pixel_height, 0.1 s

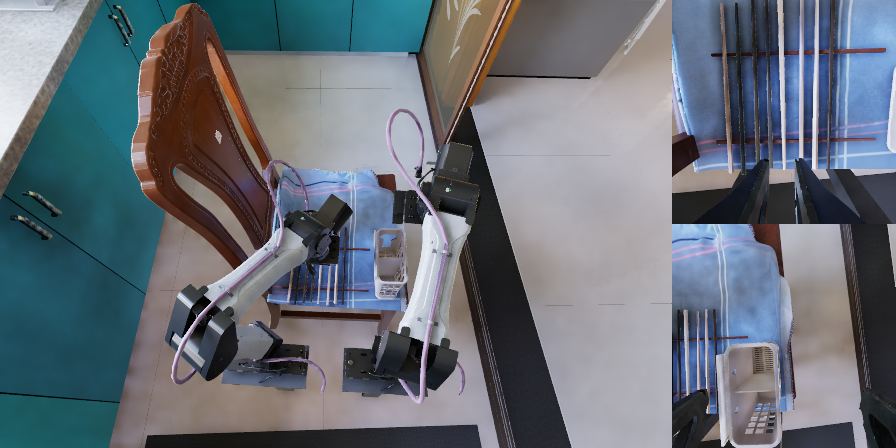R 189 659 411, 4 89 46, 100 0 -8, 90. L -44 802 376, 1 96 29, 100 1 -6, 15. Camera 970, 0 87 50, 100 0 0

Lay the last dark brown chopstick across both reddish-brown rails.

R422212311 L319253167501500500499
